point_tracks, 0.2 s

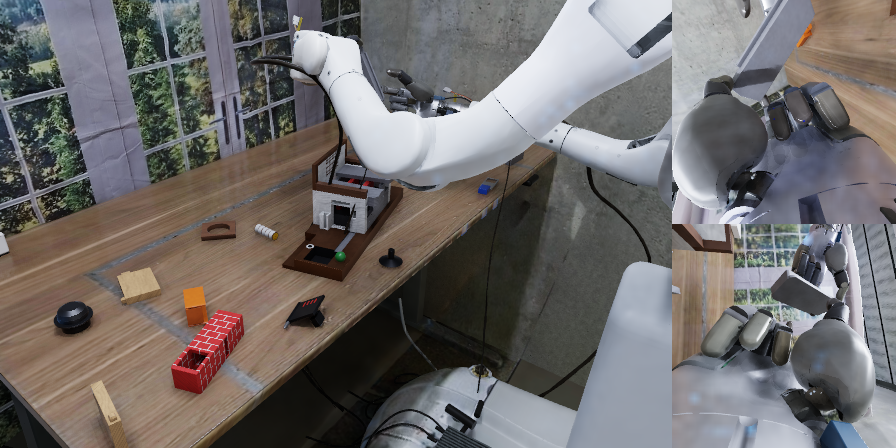R 101 -321 1192, -82 -13 -55, 57 -21 -80, 66, tips -78 -122 231, -77 -202 231, -38 -144 129, -10 -143 128, 2 -156 117. L 35 -384 1159, 81 -14 57, -54 18 82, 48, tips -69 135 224, -69 196 225, -30 148 125, -9 148 127, 6 160 114. Camera 550, 0 -88 -48
0: (418.9, 97.4, 1.258)
1: (368.7, 91.3, 1.226)
2: (392.6, 75.3, 1.157)
3: (-0.078, -0.122, 0.231)
4: (-0.077, -0.202, 0.231)
5: (-0.038, -0.144, 0.129)
6: (-0.010, -0.143, 0.128)
7: (0.002, -0.156, 0.117)
10: (306.1, 49.0, 1.091)
11: (343.2, 58.4, 1.187)
12: (360.6, 44.7, 1.131)
13: (-0.069, 0.135, 0.224)
14: (-0.069, 0.196, 0.225)
15: (-0.030, 0.148, 0.125)
16: (-0.009, 0.148, 0.127)
17: (0.006, 0.160, 0.114)

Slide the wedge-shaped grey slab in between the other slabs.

0: (419.8, 97.4, 1.259)
1: (369.3, 91.4, 1.229)
2: (393.7, 75.1, 1.158)
10: (306.1, 49.1, 1.091)
11: (344.9, 57.0, 1.182)
12: (358.7, 46.2, 1.137)
